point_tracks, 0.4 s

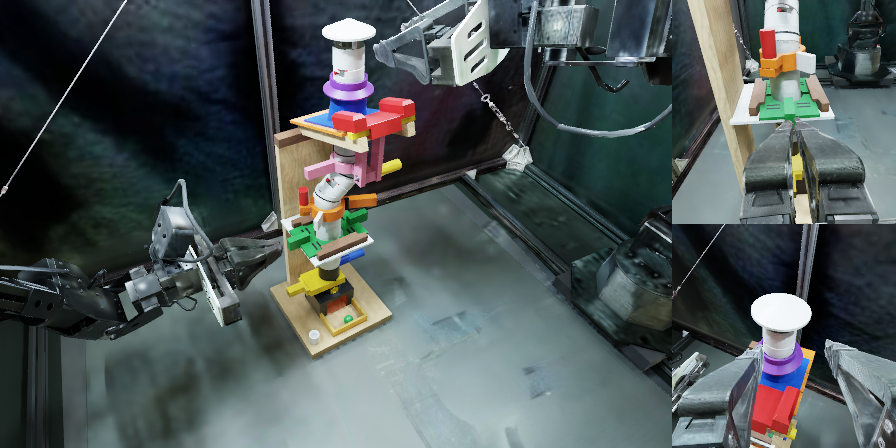R 63 -192 482, -76 -22 61, 60 -58 54, 47. L -84 34 630, 86 -35 38, 51 58 -64, 0. Camera 633, 1 -74 -67
0: (510.2, 37.0, 0.410)
1: (378.5, 51.9, 0.464)
2: (412.6, 28.4, 0.501)
10: (188.0, 283.9, 0.585)
11: (277.4, 253.7, 0.623)
12: (271.1, 244.7, 0.636)

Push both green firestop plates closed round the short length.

0: (515.1, 41.6, 0.431)
1: (385.6, 59.4, 0.477)
2: (413.3, 31.7, 0.515)
10: (185.9, 287.1, 0.585)
11: (275.1, 256.6, 0.625)
12: (268.8, 247.7, 0.638)
